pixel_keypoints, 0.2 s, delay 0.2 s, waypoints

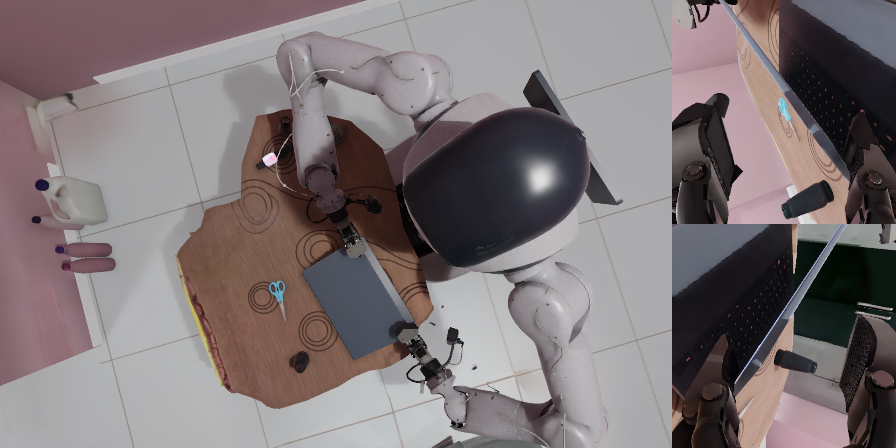R 60 75 1261, 44 82 36, 19 31 -93, 71. L 199 307 1248, -51 -73 46, 24 39 89, 71. Camera 1398, 0 -6 -100

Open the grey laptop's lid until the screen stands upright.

R494496453508541454514559457 L587727454562674455558667458
